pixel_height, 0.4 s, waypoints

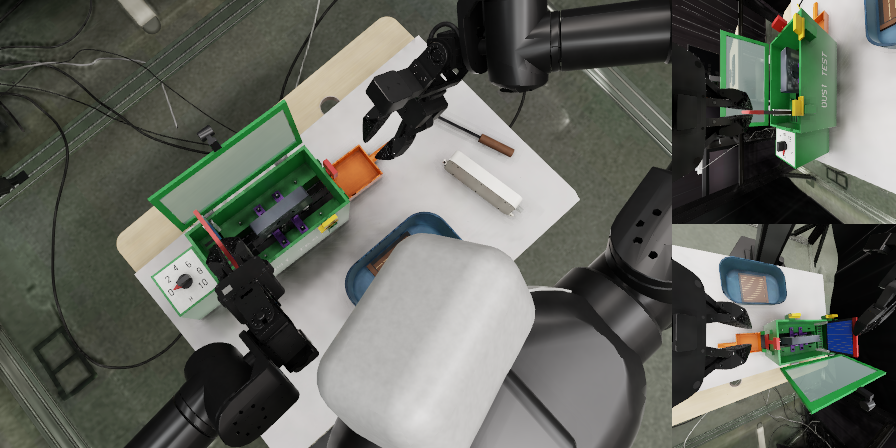R 66 995 326, -42 86 -28, -55 0 84, 29. L -185 959 146, -45 70 56, -79 -1 -62, 7. Camera 1222, 0 98 19, 100 0 0

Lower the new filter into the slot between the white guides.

R374146227500500500501 L226251227498500499493
